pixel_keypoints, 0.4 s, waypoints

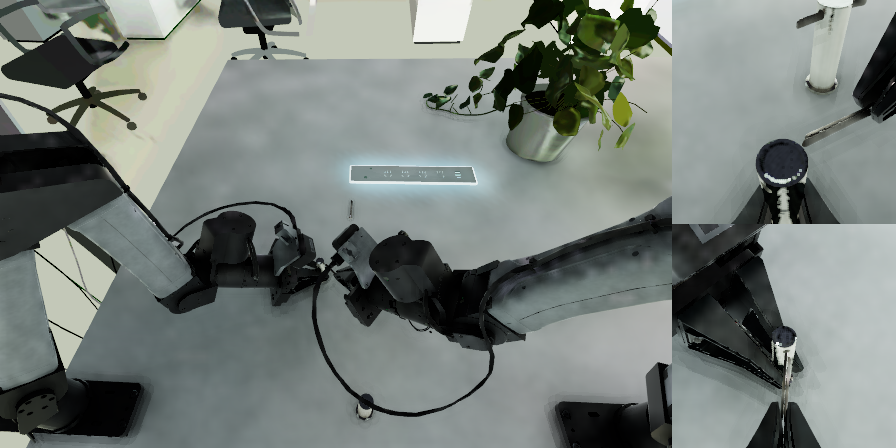R 9 88 568, -63 -7 78, 63 -63 45, 5. L -29 91 622, 89 9 45, 23 76 -61, 14. Camera 565, -3 -62 -78

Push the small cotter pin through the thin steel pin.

R556603499499585502506573498 L420570500485580507484566494
